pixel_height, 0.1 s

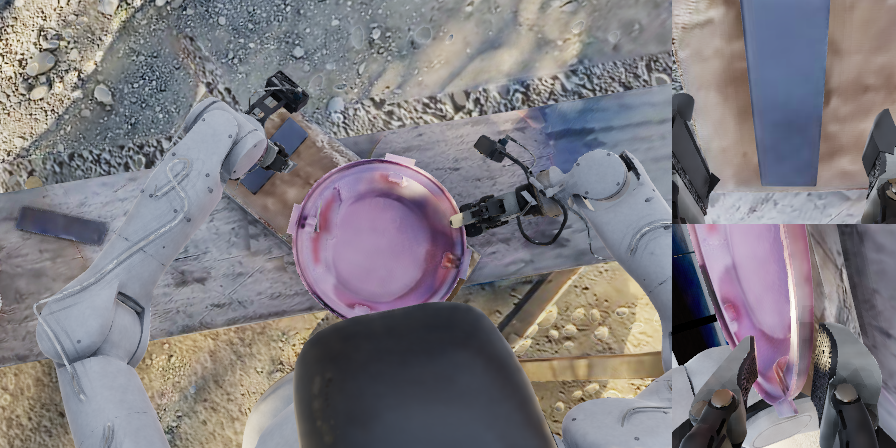R 213 1166 193, -84 50 -20, 49 86 13, 33. L -114 1162 322, 17 96 20, 76 0 -65, 88. Camera 1247, 0 99 16, 100 0 0

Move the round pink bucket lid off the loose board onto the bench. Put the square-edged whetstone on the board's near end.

R447227069499500500499 L272154063499500500499
